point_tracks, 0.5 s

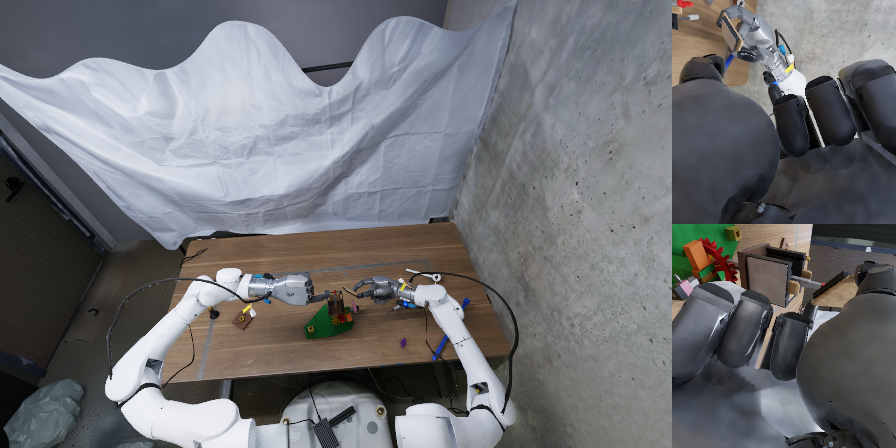R 81 260 1145, -86 49 -17, 24 8 -97, 43, tips -73 -140 221, -73 -195 222, -31 -144 124, -10 -148 121, 4 -149 111. L -61 219 1028, 58 -4 82, 80 -20 -57, 50, tips -57 132 228, -55 193 229, -23 143 133, -4 147 129, 11 154 118. Camera 1311, -3 -66 -75
0: (384.9, 277.8, 1.165)
1: (355.3, 292.2, 1.175)
2: (360.6, 297.3, 1.114)
3: (-0.073, -0.140, 0.221)
4: (-0.073, -0.195, 0.222)
5: (-0.031, -0.144, 0.124)
6: (-0.010, -0.148, 0.121)
7: (0.004, -0.149, 0.111)
10: (292.6, 298.9, 0.930)
11: (325.8, 289.5, 1.008)
12: (309.8, 291.2, 1.048)
13: (-0.057, 0.132, 0.228)
14: (-0.055, 0.193, 0.229)
15: (-0.023, 0.143, 0.133)
16: (-0.004, 0.147, 0.129)
17: (0.011, 0.154, 0.118)

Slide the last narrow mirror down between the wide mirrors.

0: (379.9, 283.8, 1.141)
1: (351.7, 298.4, 1.104)
2: (354.2, 299.3, 1.086)
6: (-0.010, -0.148, 0.122)
7: (0.004, -0.150, 0.111)
10: (291.0, 311.2, 0.886)
11: (328.4, 301.4, 0.953)
12: (313.4, 302.7, 0.997)
17: (0.011, 0.155, 0.117)
